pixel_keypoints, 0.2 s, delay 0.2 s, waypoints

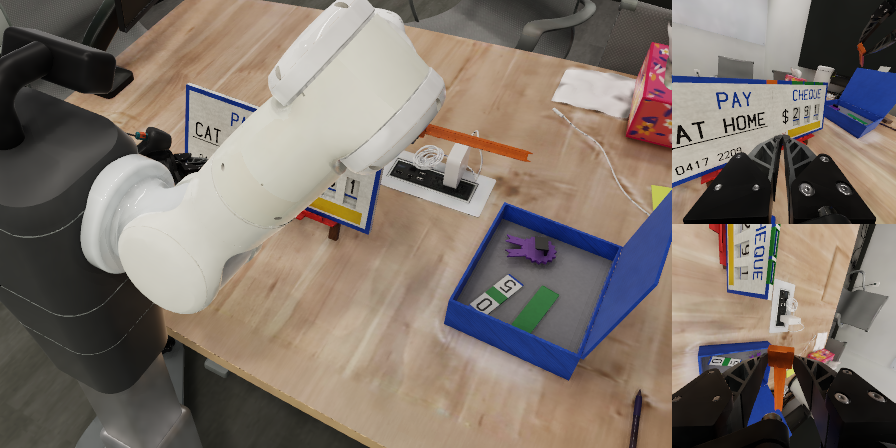R 128 -153 1051, 37 21 91, 26 -96 11, 30. L -206 -96 1210, 86 -11 50, 48 53 -70, 0. Camera 1009, 0 -67 -74

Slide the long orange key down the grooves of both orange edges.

R510237505534286510542271502 L318427499387423500383415500
